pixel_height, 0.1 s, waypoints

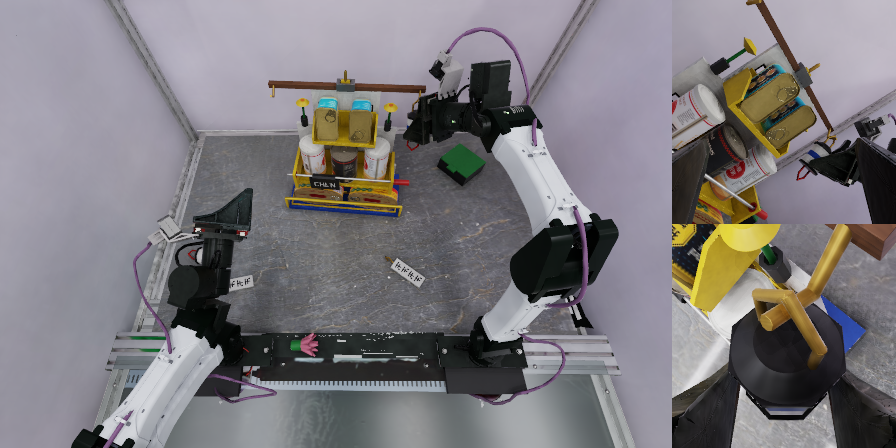R 170 561 565, -61 49 62, 78 24 58, 47. L -213 543 367, 7 -36 93, 40 -84 -36, 83. Camera 857, -3 87 49, 100 3 0

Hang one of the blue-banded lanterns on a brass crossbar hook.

R415120305530503497457 L243198313500501501501
